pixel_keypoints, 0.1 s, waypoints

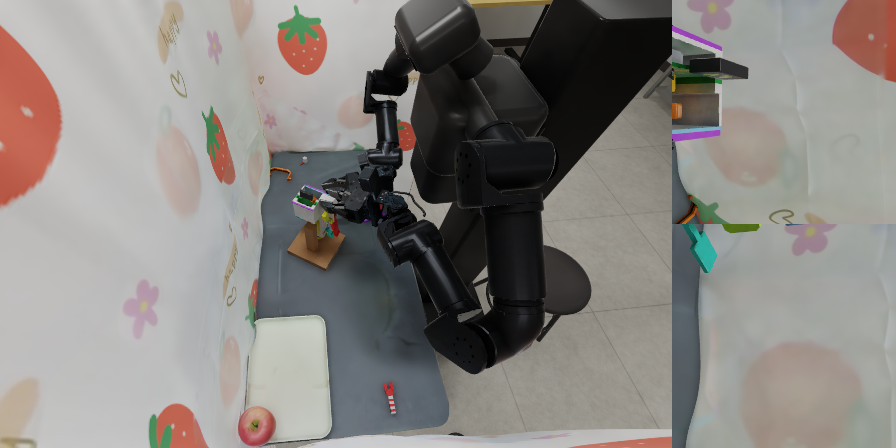R -33 -107 1074, -97 19 12, -10 -84 53, 45. L -24 -71 882, -86 -22 46, 45 -74 50, 34. Camera 956, 0 -56 -83

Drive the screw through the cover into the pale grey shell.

R527442481492466501494442509 L530475501493460492490467511
